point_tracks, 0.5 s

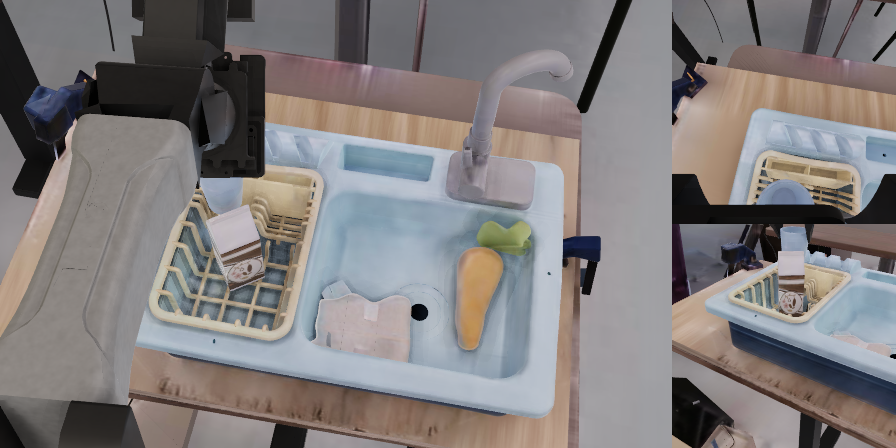R -109 -54 769, 1 -12 99, 100 1 0, 45. Camera 786, 0 -52 -85
0: (194.0, 172.6, 0.649)
1: (181.0, 164.6, 0.769)
2: (252.4, 165.2, 0.768)

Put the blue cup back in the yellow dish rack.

0: (194.3, 182.4, 0.652)
1: (186.3, 166.6, 0.770)
2: (249.5, 167.7, 0.770)
